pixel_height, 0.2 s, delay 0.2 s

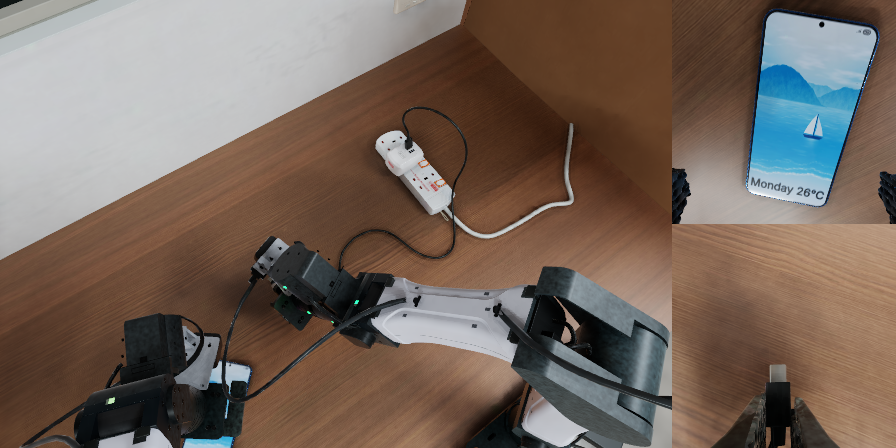R -87 696 227, -56 73 38, 57 1 82, 11. L -192 673 37, -6 100 7, 100 7 -4, 89. Camera 764, 1 90 44, 100 -1 0

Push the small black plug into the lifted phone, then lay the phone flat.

R297294080502452504489 L208393057468513495500
